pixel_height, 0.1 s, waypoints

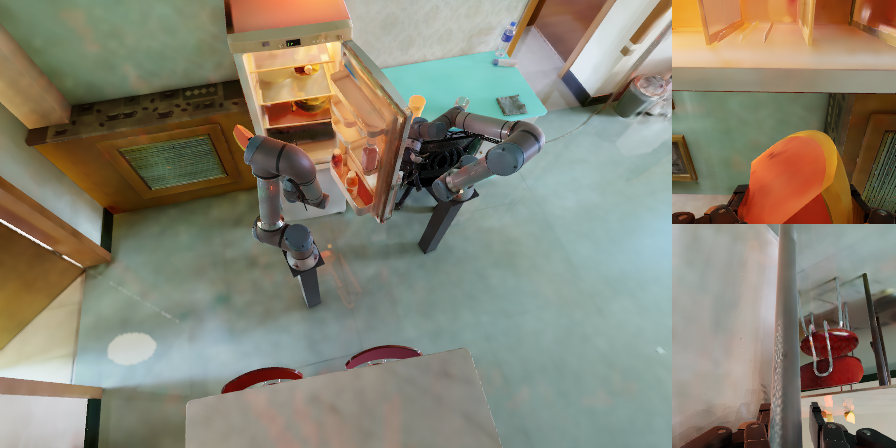R 298 1400 956, -32 50 -80, 93 -1 -38, 33. L -394 1287 1102, -70 0 72, 0 100 0, 76. Camera 1579, 0 88 47, 100 0 0

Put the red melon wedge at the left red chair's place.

R398185178500500500501 L228149322500492500499
